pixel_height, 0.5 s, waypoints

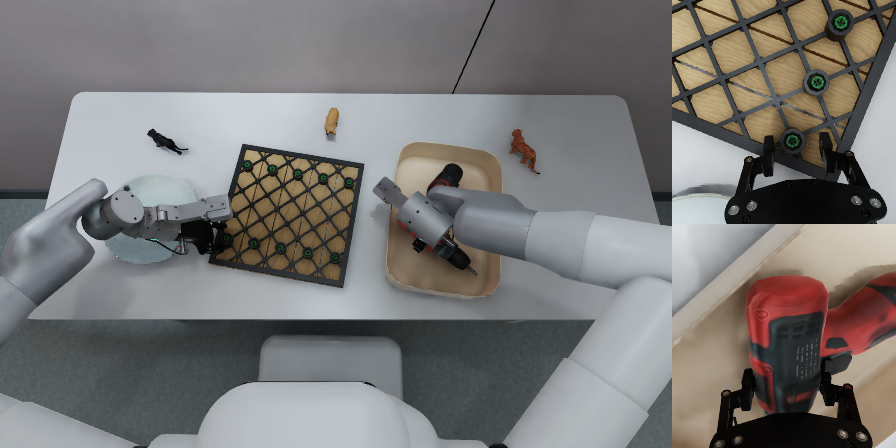R 225 858 264, 26 95 19, 64 -32 70, 58. L -246 848 255, 47 87 13, 26 0 -96, 41. Camera 909, 1 95 32, 100 -1 0

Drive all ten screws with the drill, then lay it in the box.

R431235050500500500513 L221236060500500500501
